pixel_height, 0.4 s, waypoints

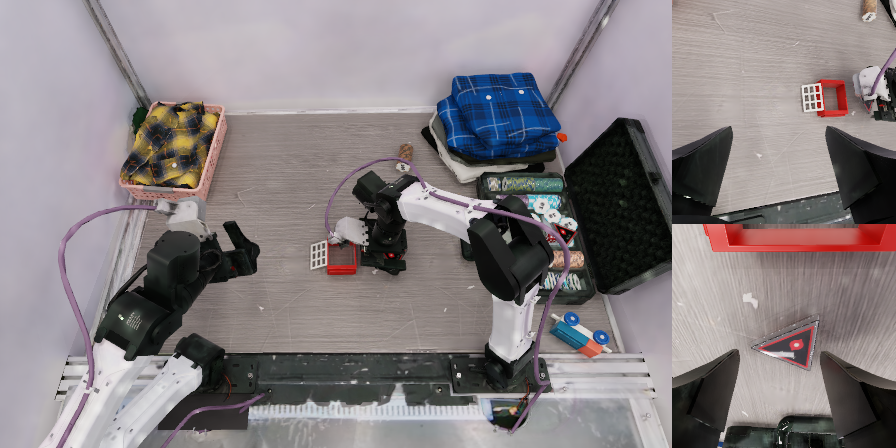R 113 924 445, -15 99 -4, -1 4 100, 72. L -211 729 369, 19 48 86, 95 -31 -4, 89. Camera 955, -2 87 50, 100 2 0

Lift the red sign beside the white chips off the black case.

R399240111505510503499 L232249226
